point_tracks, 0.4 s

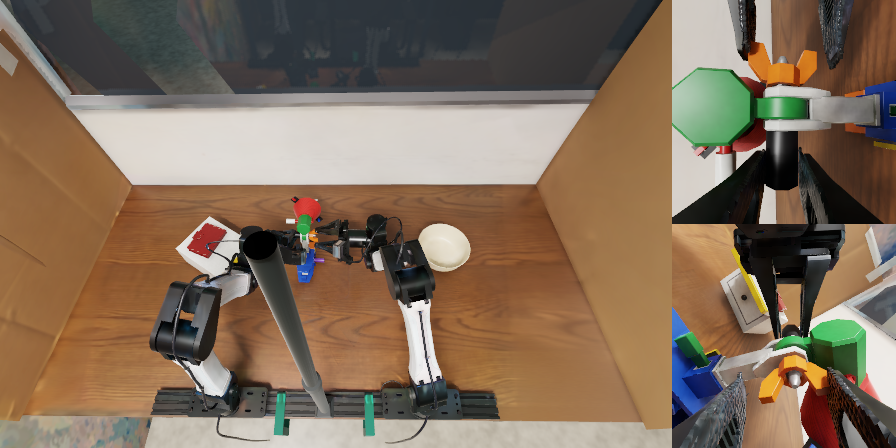R -52 42 1039, -100 -3 4, 1 -87 -49, 55. L -137 38 1033, 51 -39 76, -3 88 47, 20. Camera 1017, -1 -55 -83
0: (357.7, 239.0, 1.034)
1: (319.4, 247.7, 1.058)
2: (319.0, 227.1, 1.021)
10: (265.5, 253.9, 0.941)
11: (291.9, 241.6, 1.042)
12: (291.5, 230.5, 1.024)

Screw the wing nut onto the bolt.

0: (357.4, 237.6, 1.033)
1: (319.0, 246.0, 1.057)
2: (318.6, 225.9, 1.017)
10: (265.6, 254.0, 0.941)
11: (291.8, 238.9, 1.038)
12: (291.6, 233.4, 1.028)
